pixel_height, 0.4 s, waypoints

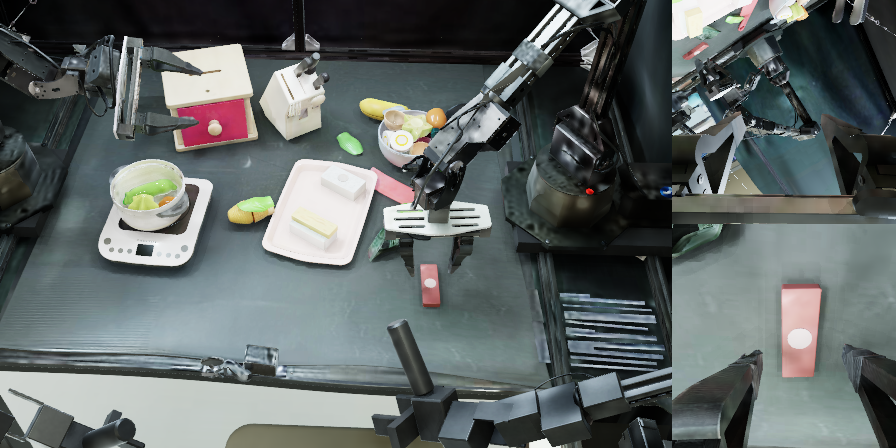R 138 938 756, 0 100 0, 100 0 1, 50. L -221 762 952, 99 15 1, 7 -51 86, 69. Camera 980, -1 74 67, 100 1 0

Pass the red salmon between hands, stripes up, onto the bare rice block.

R433270041500458500501 L194096219500500500500
